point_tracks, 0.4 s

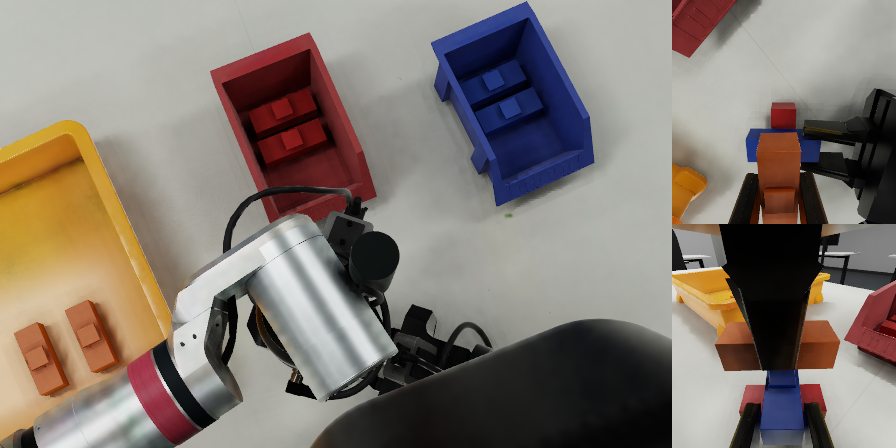R 15 125 960, -92 -28 29, 34 -92 19, 29. L -19 105 909, 0 20 98, 95 32 -6, 26. Camera 1000, 0 -20 -98
0: (465.2, 387.2, 0.926)
1: (342.7, 371.8, 0.955)
2: (359.1, 325.2, 0.965)
10: (313.7, 321.5, 0.792)
11: (339.3, 342.4, 0.908)
12: (293.8, 326.9, 0.911)

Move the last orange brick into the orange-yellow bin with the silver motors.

0: (465.2, 387.3, 0.926)
1: (340.6, 377.7, 0.954)
2: (361.3, 319.3, 0.966)
10: (200.0, 283.5, 0.774)
11: (232.6, 303.0, 0.891)
12: (202.2, 301.1, 0.892)
